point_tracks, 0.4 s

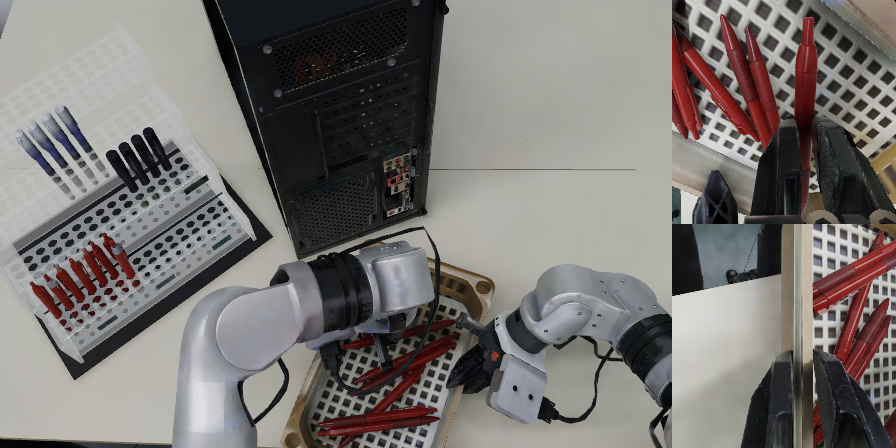R 141 184 784, -53 63 57, -84 -49 -24, 9. L 59 129 794, 5 46 89, -22 -86 46, 8. Camera 868, -7 -45 -89
0: (531.7, 327.8, 0.715)
1: (469.1, 389.6, 0.787)
2: (449.3, 378.9, 0.780)
10: (387.7, 297.2, 0.687)
11: (383.4, 323.9, 0.800)
12: (389.5, 346.7, 0.787)

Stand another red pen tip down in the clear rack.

0: (531.7, 328.1, 0.716)
1: (466.9, 388.4, 0.788)
2: (453.0, 380.9, 0.783)
10: (387.0, 295.2, 0.685)
11: (384.3, 325.6, 0.796)
12: (388.6, 341.7, 0.787)
